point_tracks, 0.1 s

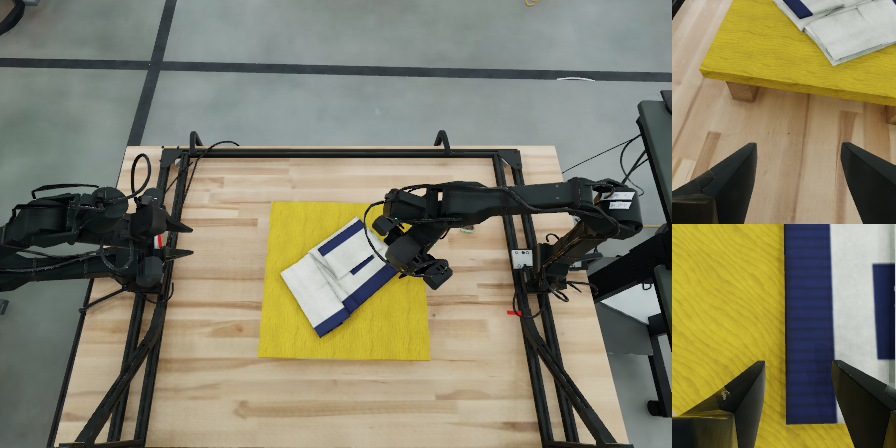R 132 95 945, -36 62 69, -65 -70 29, 36. L -302 35 876, 74 16 65, 16 90 -41, 44. Camera 1041, 0 -41 -91
0: (424.2, 234.2, 0.862)
1: (405.5, 277.1, 0.937)
2: (387.7, 258.4, 0.953)
10: (123.8, 232.8, 0.798)
11: (187.2, 256.3, 0.863)
12: (186.4, 227.1, 0.889)

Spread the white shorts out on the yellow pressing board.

0: (423.5, 235.6, 0.867)
1: (405.3, 278.4, 0.942)
2: (387.3, 259.4, 0.959)
10: (123.8, 232.8, 0.798)
11: (187.2, 256.1, 0.863)
12: (186.4, 227.3, 0.889)
